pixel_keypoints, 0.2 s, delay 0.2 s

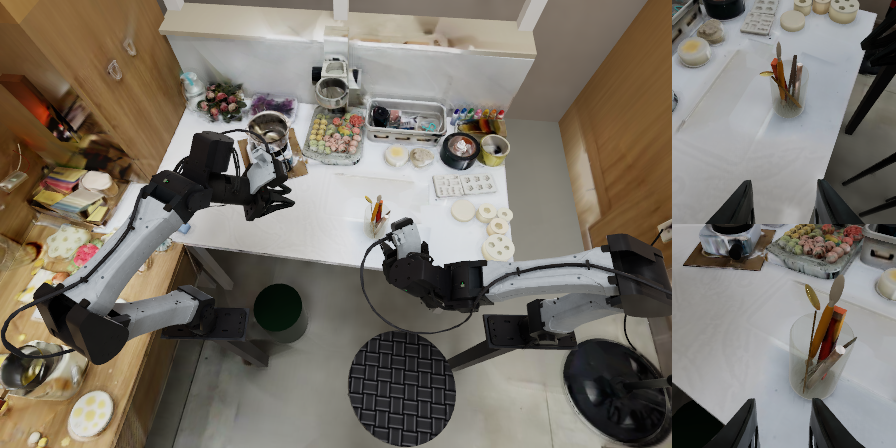R 118 41 838, -39 -51 77, 90 -40 19, 27. L -106 -59 786, 80 6 60, 28 85 -45, 31. Camera 933, -2 -46 -89

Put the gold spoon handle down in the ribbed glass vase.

R581573490541530490562516491 L397449500454476498448443502
